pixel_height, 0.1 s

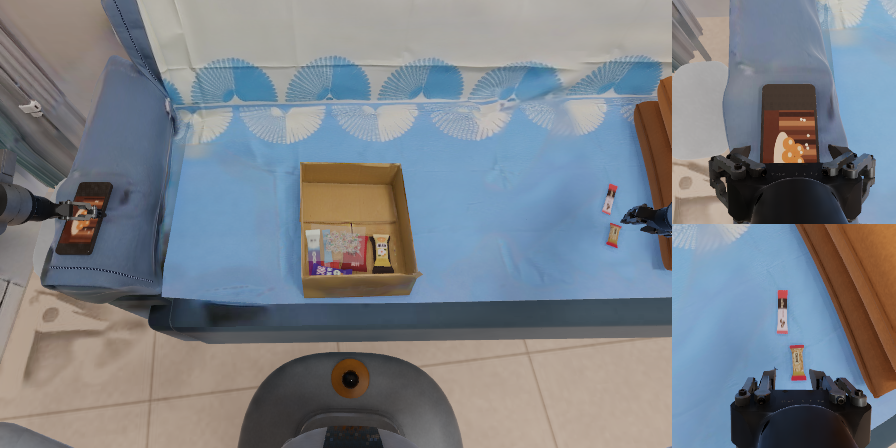R 677 851 372, 17 93 31, 89 0 -46, 43. L -587 780 377, 0 94 34, 100 0 -1, 100. Camera 966, -2 91 41, 100 2 0

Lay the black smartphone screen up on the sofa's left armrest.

R633225115500500500501 L084215188500500500502
